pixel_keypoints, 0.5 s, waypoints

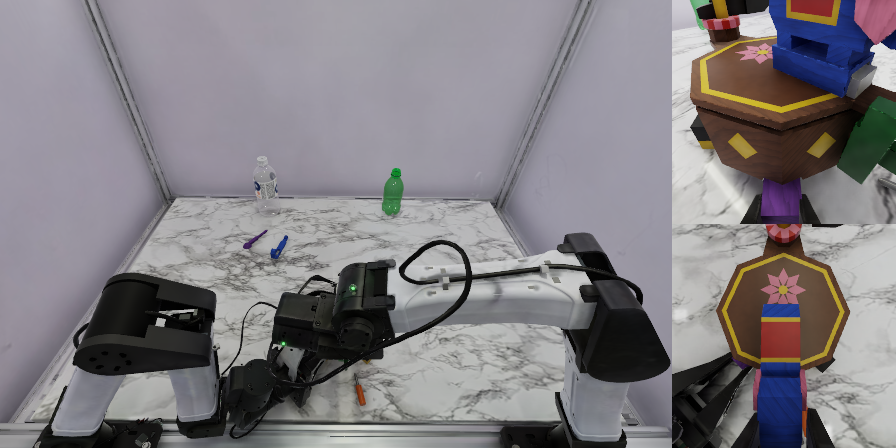R 21 202 574, 0 35 94, 100 1 0, 22. L -34 271 666, 69 -22 69, 69 47 -55, 22. Camera 659, 1 -77 -64

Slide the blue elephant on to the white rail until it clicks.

R515666497493669497529670497 L436742502493709494473678511
